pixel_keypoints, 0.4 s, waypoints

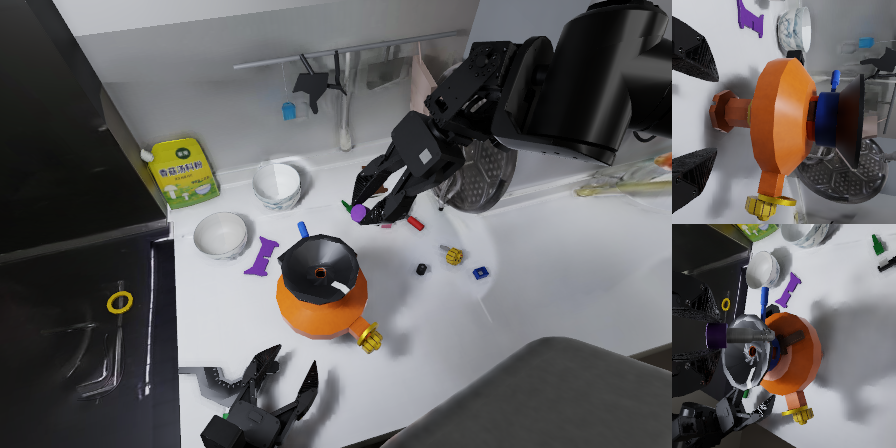R 39 -19 557, -56 57 61, 36 82 -44, 27. L -71 239 678, 41 -61 68, 91 31 -28, 67. Camera 766, 0 -56 -83

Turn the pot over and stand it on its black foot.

R578399481514472457519489478 L433785514485703518446677508
